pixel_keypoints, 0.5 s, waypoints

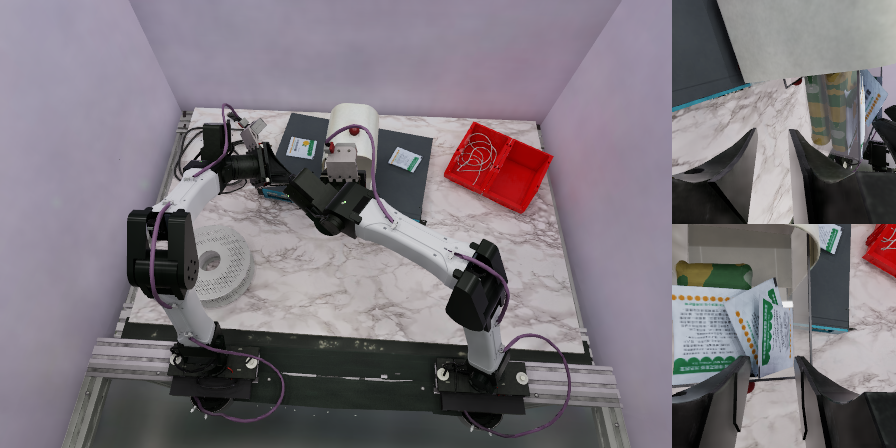R 37 -61 917, 24 -46 85, 97 4 -26, 39. L -114 -112 1007, 83 -13 53, 53 -6 -85, 25. Camera 1004, 0 -47 -89

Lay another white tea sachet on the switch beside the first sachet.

R504497502502460503530461501 L408437501459429498449434504
